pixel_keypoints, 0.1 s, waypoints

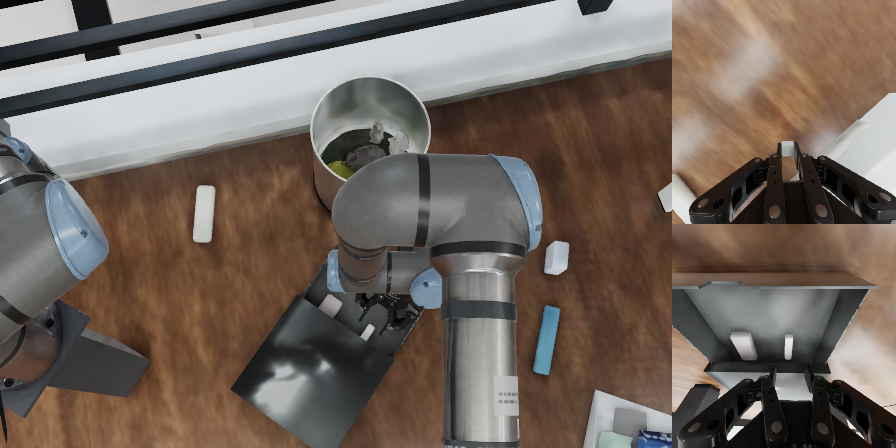R 78 207 1506, -34 70 63, 83 54 -15, 48. L -591 -38 1592, 0 27 96, -85 -50 14, 21. Camera 1597, 0 -27 -96

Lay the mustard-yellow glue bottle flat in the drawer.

R559591498523631499552661498 L214449500232472499239479501
